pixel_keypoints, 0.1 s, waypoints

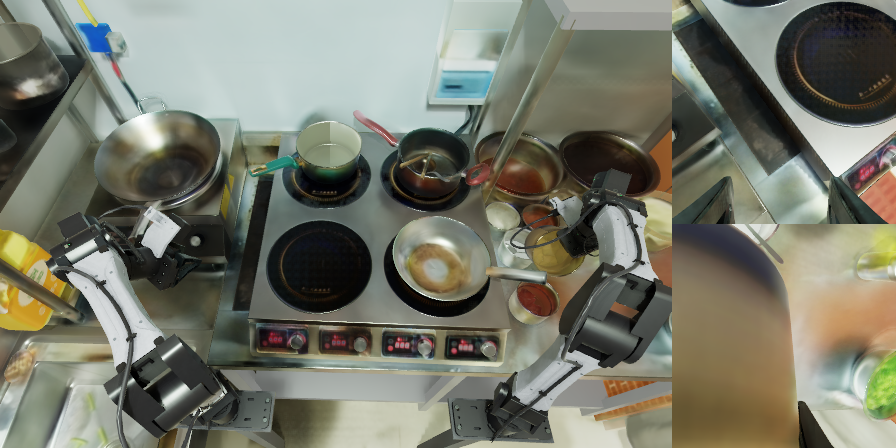R 581 53 901, 36 35 86, 88 -44 -19, 10. L -307 66 779, 44 -5 90, 79 49 -36, 47. Camera 1083, -1 -57 -82

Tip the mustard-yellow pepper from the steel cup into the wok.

R732490481717503491726499491 L300561500362560502343536498
